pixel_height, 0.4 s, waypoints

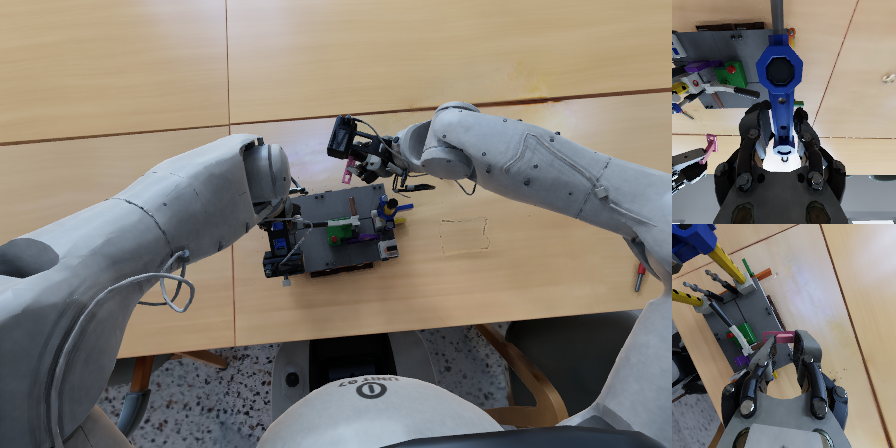R 36 692 275, -59 79 17, 27 0 96, 23. L -116 691 146, 1 100 -7, -99 -1 -15, 28. Camera 909, 0 98 21, 100 0 0

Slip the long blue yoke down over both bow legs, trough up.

R353164218500500500477 L279224210500500500472
